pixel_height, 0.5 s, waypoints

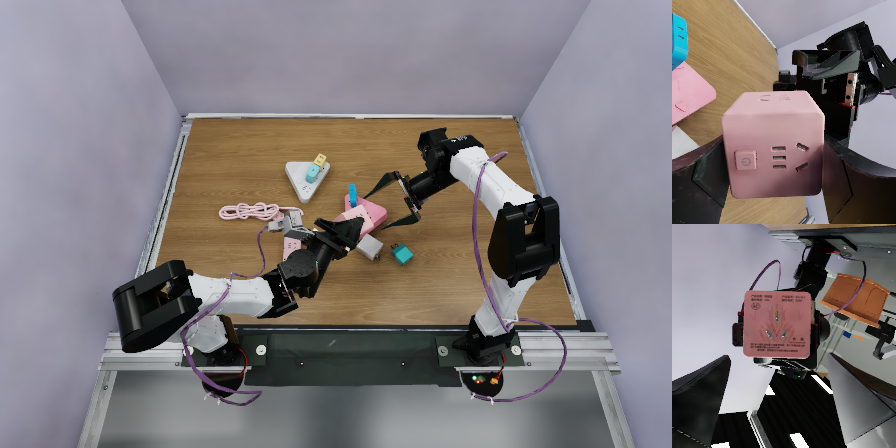R 94 734 433, -82 53 -23, 48 39 -79, 77. L 32 745 404, 39 0 92, 40 -90 -17, 60. Camera 940, 0 88 48, 100 0 0

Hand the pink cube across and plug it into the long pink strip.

R389219175536468480501 L332226183480508536459
